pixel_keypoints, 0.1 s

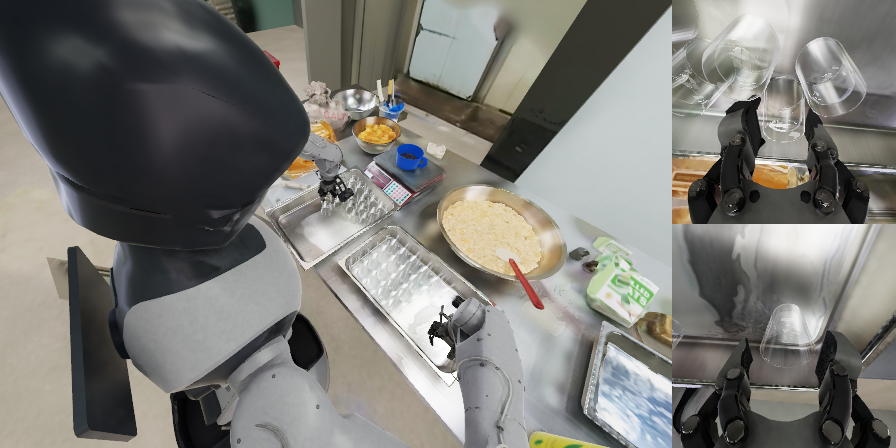R 334 375 705, 0 58 81, 71 57 -41, 71. L -43 -129 1051, -6 52 85, -70 58 -41, 44. Camera 843, 0 -59 -81

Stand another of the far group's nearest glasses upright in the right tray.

R621663491590656495619693489 L492432491487462494495455489
